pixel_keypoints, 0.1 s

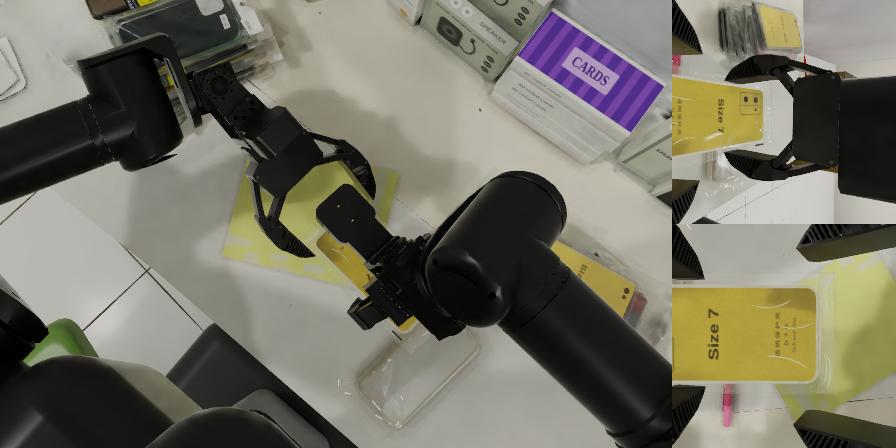R 66 71 900, -9 7 99, 71 -70 11, 82. L 16 13 871, 64 71 30, -71 69 -11, 94. Camera 1025, 0 -15 -99

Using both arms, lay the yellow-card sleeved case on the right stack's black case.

R571586500529621501576549499 L451413503481570503548472503
